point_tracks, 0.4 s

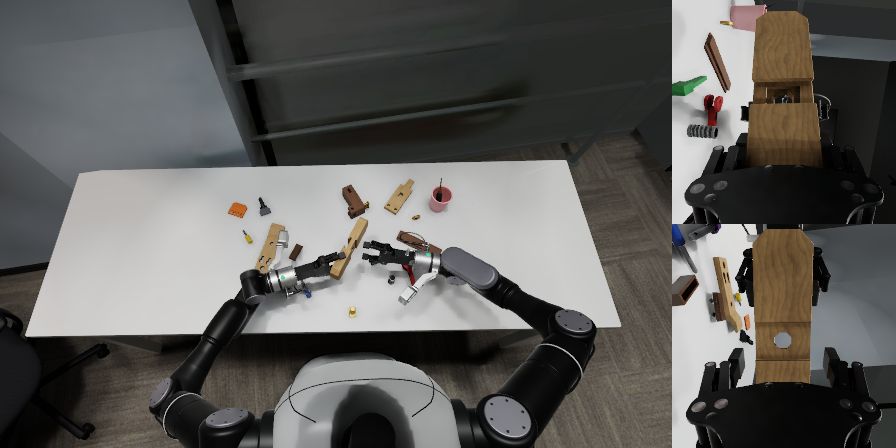R 89 78 1077, -98 -16 12, -2 -52 -86, 65. L 14 104 1065, 95 -28 14, -2 -50 -87, 54. Camera 1159, -2 -43 -90
0: (408.8, 258.5, 1.063)
1: (366.2, 257.7, 1.114)
2: (367.7, 244.2, 1.041)
10: (300.3, 273.2, 1.048)
11: (340.9, 255.1, 1.033)
12: (341.1, 266.0, 1.097)

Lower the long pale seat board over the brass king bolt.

0: (401.8, 257.3, 1.065)
1: (359.5, 256.5, 1.116)
2: (360.6, 242.9, 1.043)
10: (300.2, 273.1, 1.048)
11: (340.9, 258.0, 1.050)
12: (341.0, 263.0, 1.079)
